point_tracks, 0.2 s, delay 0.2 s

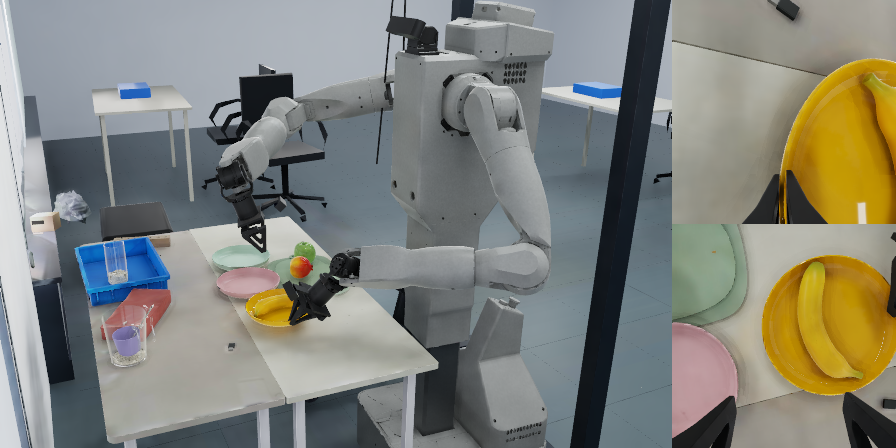R -203 55 1832, 34 87 37, 13 34 -93, 66. L -112 253 1755, -66 69 31, -39 -66 64, 4. Camera 892, 0 -94 -34
0: (244.4, 205.5, 1.788)
1: (261.2, 238.3, 1.872)
2: (262.0, 250.0, 1.792)
10: (323.1, 290.9, 1.718)
11: (291.5, 317.5, 1.763)
12: (294.7, 324.5, 1.747)

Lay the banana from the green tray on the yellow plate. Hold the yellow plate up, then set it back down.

10: (323.1, 300.7, 1.728)
11: (292.1, 327.7, 1.772)
12: (294.8, 333.5, 1.759)
